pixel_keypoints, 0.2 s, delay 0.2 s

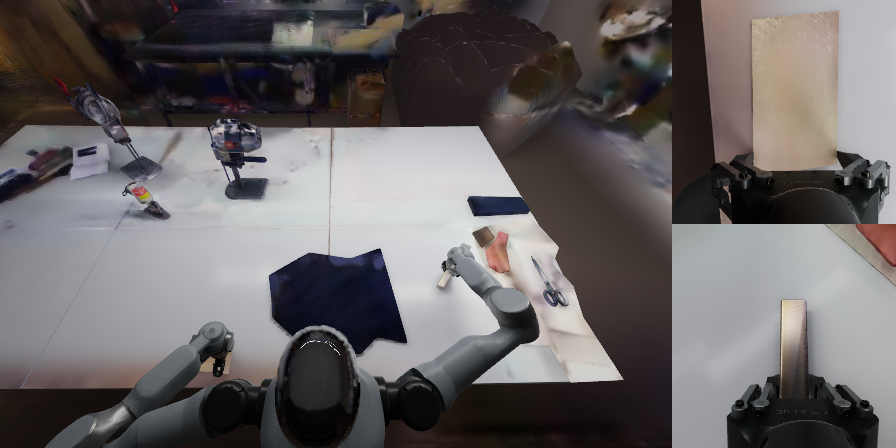R 553 239 1337, 23 35 91, 80 47 -38, 34. L -445 551 1104, -18 61 77, 10 -77 63, 99. Camera 1207, 0 -63 -77

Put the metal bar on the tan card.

R616560474609566471613570481 L390681464401672466387711475
